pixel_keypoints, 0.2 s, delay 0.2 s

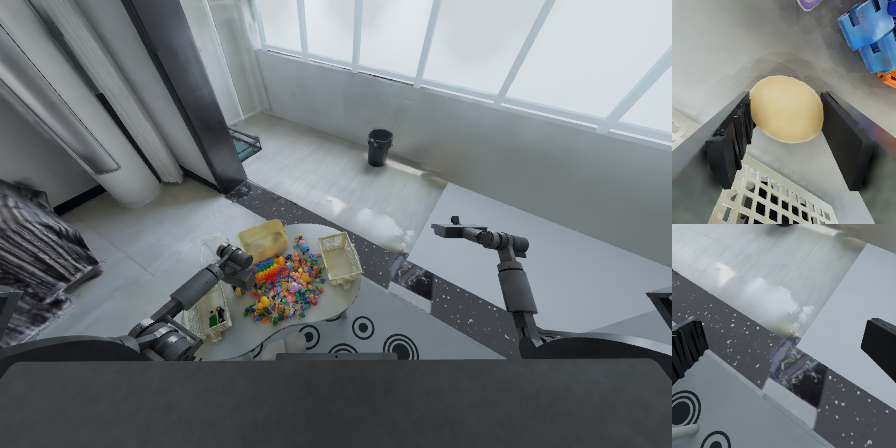R 492 10 1037, -3 -14 99, 100 1 3, 96. L -445 306 1053, -11 70 70, 94 31 -16, 38. Base. Camera 1029, 0 -64 -77

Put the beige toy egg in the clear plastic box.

R622510500 L397571473407596476399591474 B500500500
